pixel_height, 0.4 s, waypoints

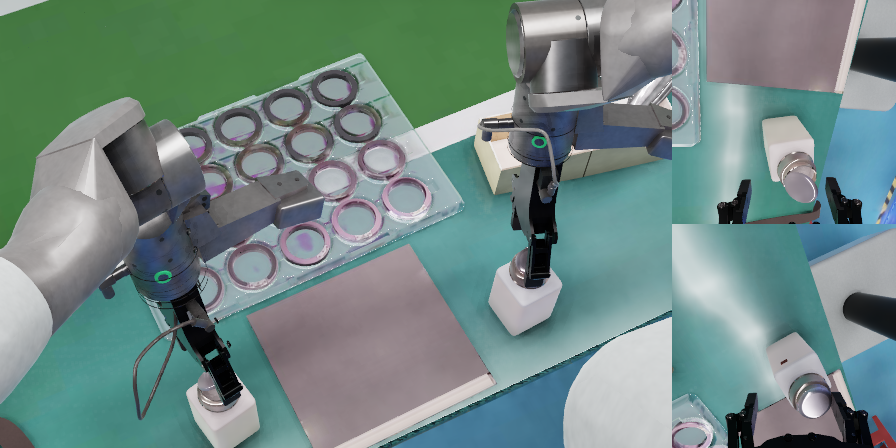R 194 893 516, 2 98 -20, 5 -21 -98, 70. L -120 875 380, 13 98 -16, 58 -21 -79, 70. Camera 996, 0 85 52, 100 0 0

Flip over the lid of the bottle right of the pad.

R526239110500500500499 L199353122500500500500
